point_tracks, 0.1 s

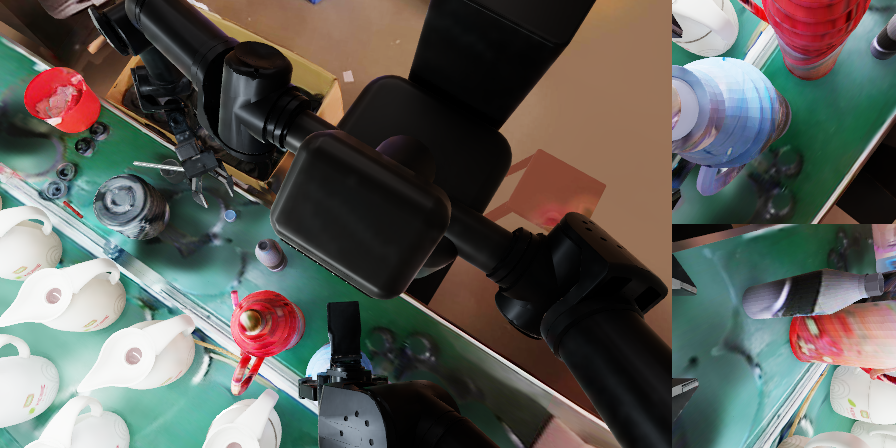R -305 -67 1005, 35 87 35, -90 42 -14, 63. L 10 273 662, -2 27 96, 100 -2 3, 100. Camera 1076, 0 -27 -96
0: (196.5, 155.3, 0.963)
1: (233.6, 191.6, 1.010)
2: (203.5, 204.8, 0.999)
10: (345.5, 394.7, 0.546)
11: (377.0, 382.2, 0.664)
12: (307.0, 384.8, 0.660)

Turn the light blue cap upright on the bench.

0: (199.0, 155.6, 0.967)
1: (234.3, 193.2, 1.013)
2: (203.7, 205.1, 1.002)
10: (345.6, 394.6, 0.546)
11: (376.9, 382.2, 0.664)
12: (307.1, 384.8, 0.660)
